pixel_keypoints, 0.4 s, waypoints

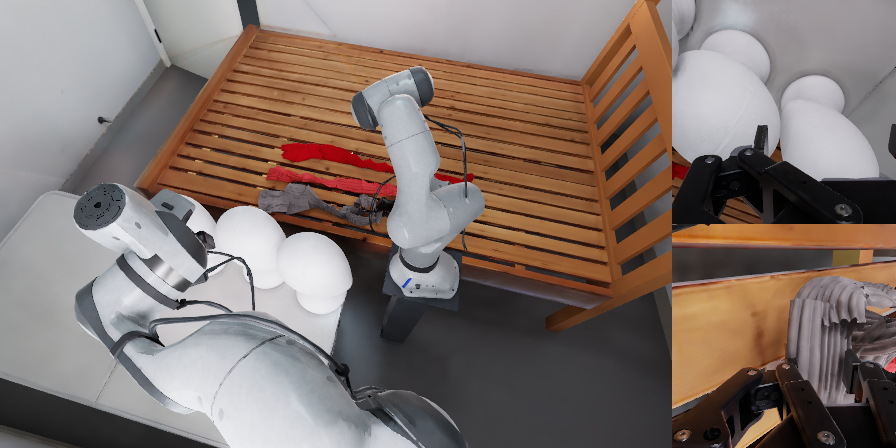R 172 -46 1474, -68 20 71, -68 -53 -51, 34. L -332 74 779, -8 29 95, -94 28 -17, 87. Camera 1290, 0 -51 -86

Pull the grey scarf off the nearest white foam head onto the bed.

R564474499543486493540482505 L331531500327560501373540499
